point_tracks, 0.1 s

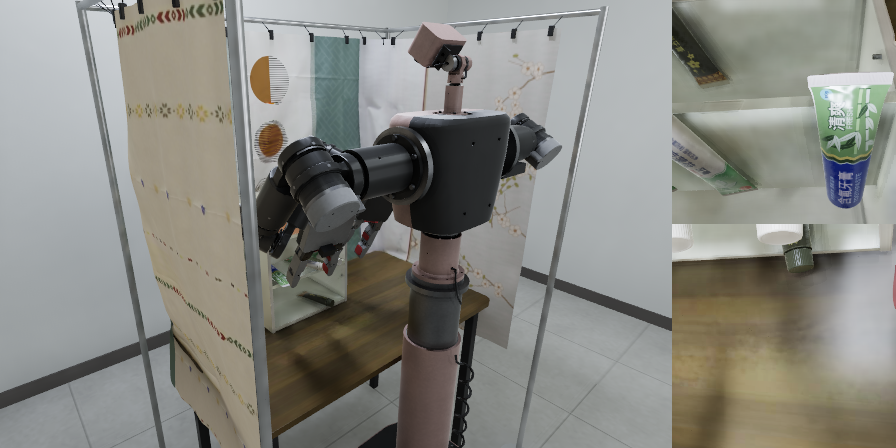R 35 99 1425, -45 80 41, 74 7 67, 106. L -79 156 1273, -25 70 67, -84 18 -50, 106. Camera 805, 0 -94 -34
0: (363.3, 224.9, 1.376)
1: (332.7, 252.9, 1.383)
2: (359.6, 253.7, 1.468)
10: (318.7, 249.6, 1.192)
11: (291.1, 281.1, 1.241)
12: (327.8, 270.8, 1.305)

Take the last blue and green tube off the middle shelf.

0: (363.6, 227.0, 1.376)
1: (333.8, 256.0, 1.377)
2: (359.1, 255.8, 1.467)
10: (318.7, 249.7, 1.192)
11: (291.1, 281.2, 1.241)
12: (327.8, 270.9, 1.305)
